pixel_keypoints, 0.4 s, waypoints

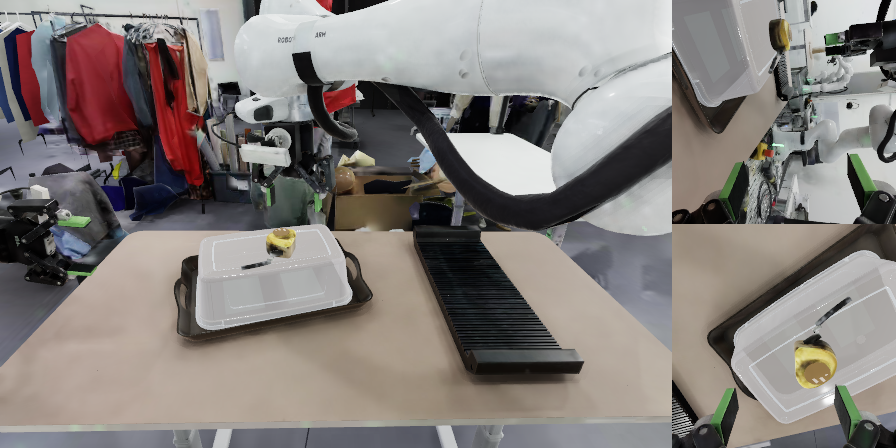R -78 -31 704, -2 89 47, -97 -13 21, 88. L -406 39 621, 98 10 16, 16 -88 -44, 88. Camera 662, 2 -89 -46

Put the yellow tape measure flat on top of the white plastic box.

done
